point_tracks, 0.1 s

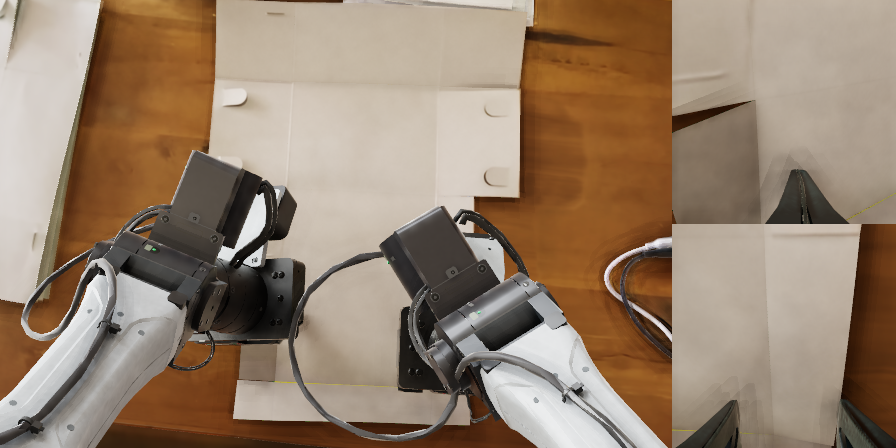R 96 117 924, -6 19 98, 100 6 5, 49. L -39 80 937, 46 20 86, 88 -7 -46, 0. Camera 951, 0 -19 -98
0: (471.0, 347.2, 0.806)
1: (406.5, 356.0, 0.922)
2: (484.4, 360.3, 0.925)
10: (215.4, 294.7, 0.833)
11: (301.3, 313.5, 0.932)
12: (281.8, 314.1, 0.942)

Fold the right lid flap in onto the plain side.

0: (477.1, 345.0, 0.790)
1: (404.6, 351.7, 0.904)
2: (484.0, 356.9, 0.911)
10: (213.0, 296.5, 0.841)
11: (293.5, 314.9, 0.943)
12: (273.8, 315.4, 0.951)
